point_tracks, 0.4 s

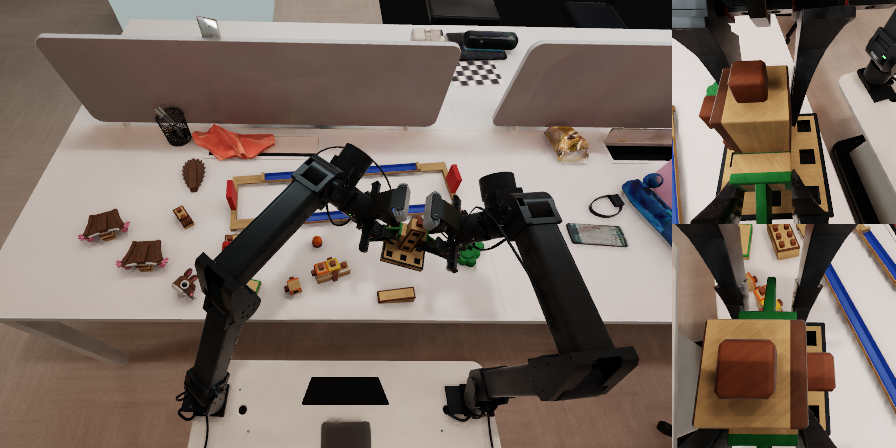R 185 33 770, -72 21 66, 23 -83 51, 31. L 127 18 771, 75 48 45, -22 83 -51, 31. Camera 915, 2 -53 -85
0: (476.2, 228.0, 0.691)
1: (420.2, 249.3, 0.757)
2: (422.8, 229.2, 0.783)
10: (354.3, 204.1, 0.717)
11: (393.2, 242.2, 0.758)
12: (396.5, 222.4, 0.784)

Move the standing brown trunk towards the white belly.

0: (476.3, 228.2, 0.691)
1: (420.9, 243.1, 0.764)
2: (421.9, 235.3, 0.775)
10: (354.3, 204.4, 0.716)
11: (392.3, 247.3, 0.751)
12: (396.9, 218.8, 0.789)
